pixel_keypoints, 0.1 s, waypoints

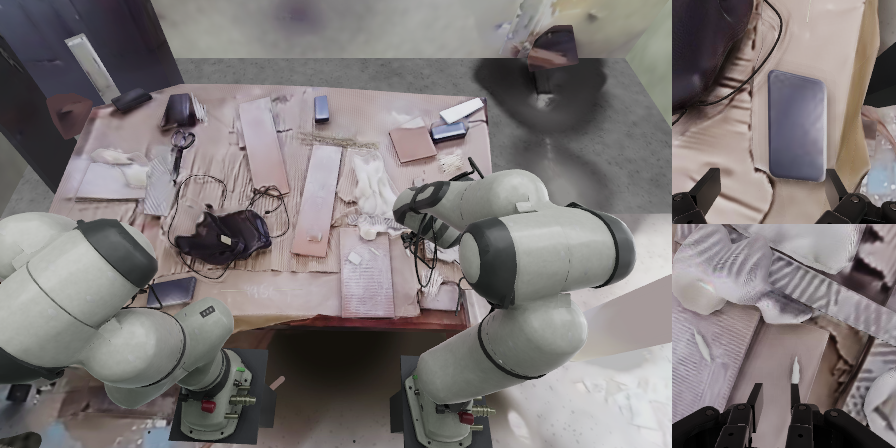R 236 62 1171, -23 43 88, 90 -26 36, 26. L -552 154 1066, 19 41 89, 16 88 -44, 88. Camera 1109, 1 -51 -86

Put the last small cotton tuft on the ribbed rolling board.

R594505502573531503582527500 L281559500310608498312552502
